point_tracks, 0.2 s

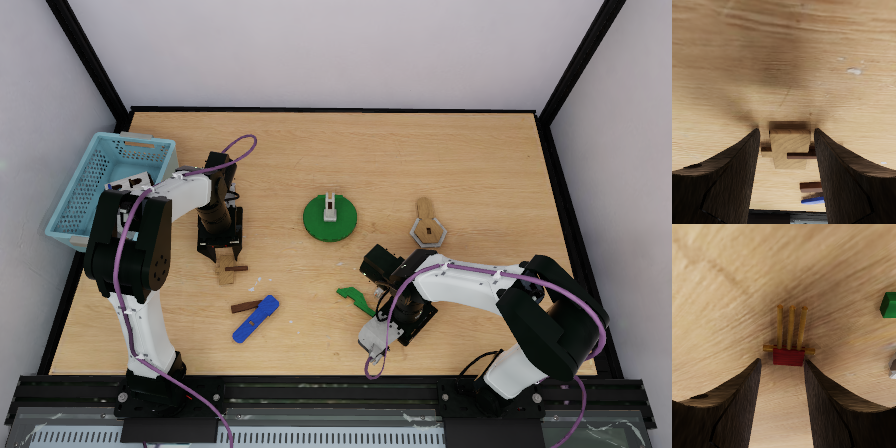R 165 191 987, 3 53 85, -72 -58 39, 34. L -252 69 1052, -2 46 89, 100 -6 6, 44. Camera 963, 1 -50 -87
0: (420.0, 290.8, 0.885)
1: (423.4, 322.0, 0.976)
2: (403.4, 305.3, 0.997)
10: (214.1, 230.8, 0.946)
11: (239.3, 253.6, 1.054)
12: (210.9, 255.4, 1.050)

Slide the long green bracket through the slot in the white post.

0: (419.1, 290.3, 0.885)
1: (422.2, 320.6, 0.978)
2: (402.0, 303.5, 0.998)
10: (214.6, 231.2, 0.946)
11: (240.8, 253.6, 1.054)
12: (212.2, 255.7, 1.051)
